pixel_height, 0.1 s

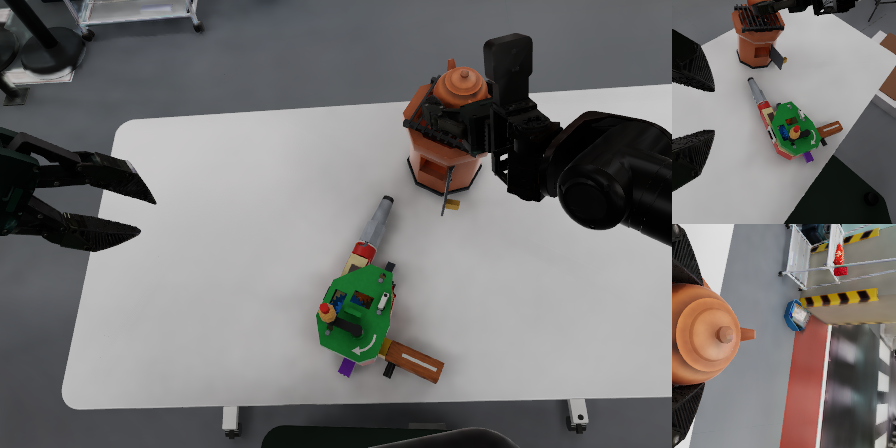R 135 650 530, -20 50 84, 97 0 23, 79. L -256 470 240, 56 82 14, -60 51 -62, 38. Camera 854, -8 90 42, 100 9 0

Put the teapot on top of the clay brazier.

R455090204500500500459 L140214384500500500501
